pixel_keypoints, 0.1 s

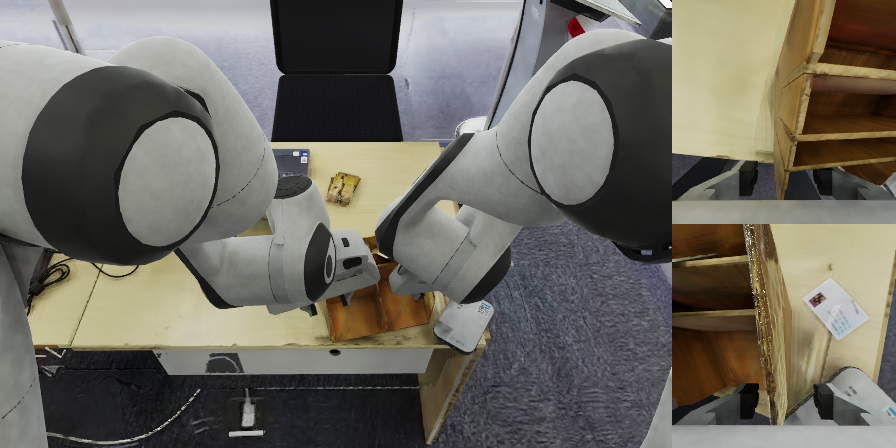R 181 126 861, -20 58 79, 96 -6 29, 47. L -13 146 837, 19 70 68, 96 -29 3, 48. Camera 807, 1 -65 -76

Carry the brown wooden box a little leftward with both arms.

R623549500582603501612598499 L478556500509613500477627500
